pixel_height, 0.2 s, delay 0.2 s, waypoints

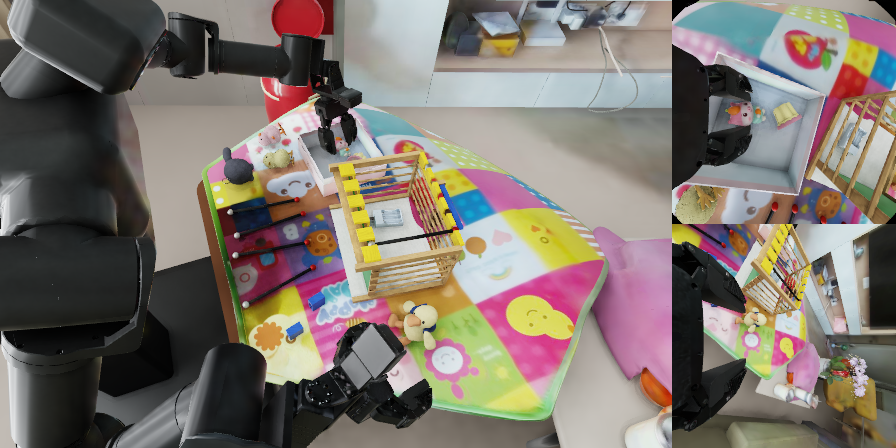R 123 676 194, 66 60 46, 58 -1 -81, 82. L 19 889 882, 22 94 -26, -76 0 -65, 48. Camera 915, 0 83 56, 100 0 0

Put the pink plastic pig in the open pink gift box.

L342147027500500500513
